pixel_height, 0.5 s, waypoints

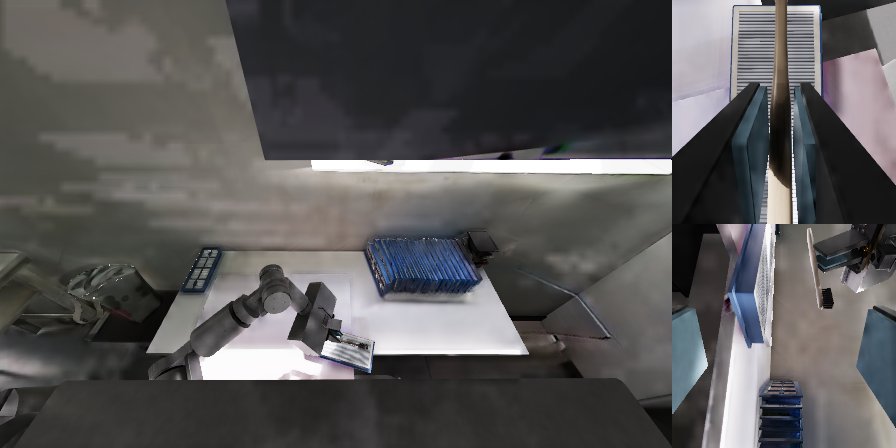R 154 723 119, -69 1 72, 0 -100 1, 70. L -6 668 233, 48 87 -13, -26 0 -96, 10. Base. Camera 775, 0 70 71, 100 1 0

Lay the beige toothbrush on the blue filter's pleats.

R397390052501500500501 L337339076500500500490 B500500501
